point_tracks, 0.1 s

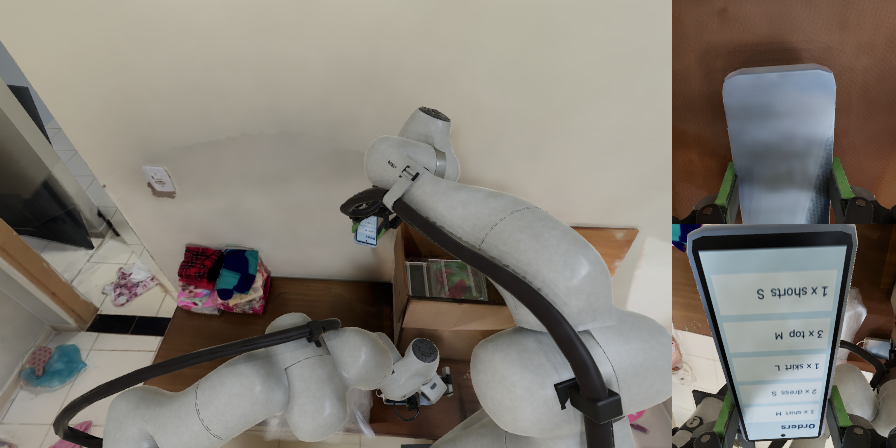R 78 18 909, -33 68 65, 94 22 25, 63. L 239 559 1161, 3 68 73, -2 73 -68, 63. Camera 1273, -3 -68 -73
0: (386.3, 197.1, 0.831)
1: (351.3, 227.4, 0.899)
2: (381.2, 234.5, 0.920)
10: (413.4, 380.8, 1.073)
11: (410.1, 407.5, 1.133)
12: (407.1, 380.7, 1.189)

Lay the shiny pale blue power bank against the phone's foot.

0: (386.3, 197.1, 0.831)
1: (358.5, 229.1, 0.904)
2: (374.2, 232.8, 0.915)
10: (409.4, 374.9, 1.043)
11: (405.4, 395.8, 1.116)
12: (404.0, 381.6, 1.146)
